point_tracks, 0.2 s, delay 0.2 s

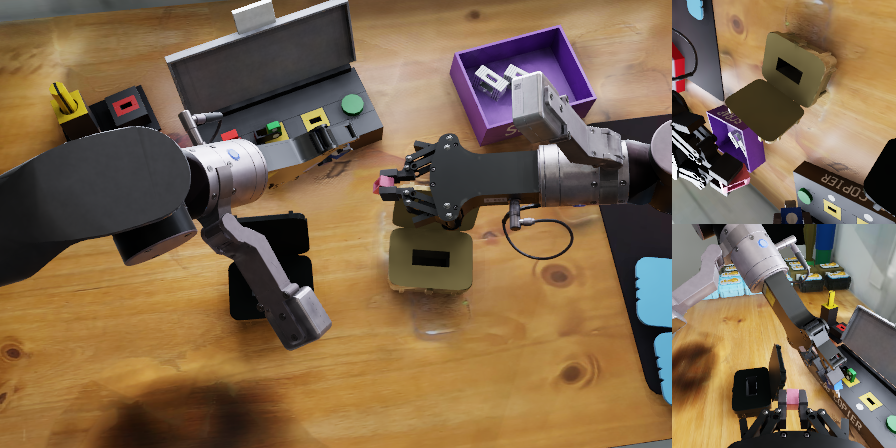R 55 -38 709, -97 4 25, 6 -93 37, 10. L -8 -75 753, 54 -21 81, -71 41 58, 20. Camera 812, 0 -36 -93
0: (522.4, 177.8, 0.679)
1: (393.3, 199.3, 0.703)
2: (394.2, 170.5, 0.715)
10: (254.3, 168.1, 0.655)
11: (314.9, 159.8, 0.765)
12: (342.7, 141.6, 0.741)

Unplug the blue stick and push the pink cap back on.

0: (522.0, 178.3, 0.679)
1: (393.2, 195.2, 0.706)
2: (393.8, 176.3, 0.713)
10: (228.9, 204.4, 0.648)
11: (325.3, 177.2, 0.730)
12: (335.5, 168.2, 0.715)
